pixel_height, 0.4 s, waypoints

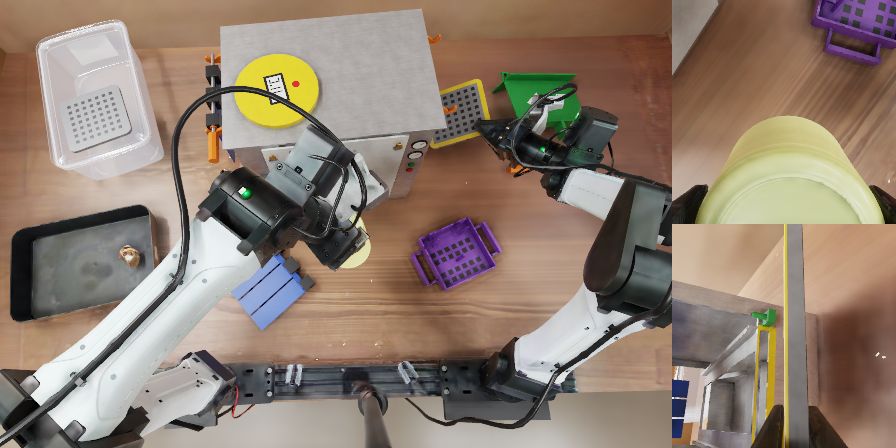R 280 673 407, -70 30 65, 44 89 6, 7. L 9 569 166, 41 90 13, 60 -16 -78, 62. Camera 783, -1 96 30, 100 1 0

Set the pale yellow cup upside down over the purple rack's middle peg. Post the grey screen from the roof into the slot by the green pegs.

R474131107497500503493 L380224213504496500459
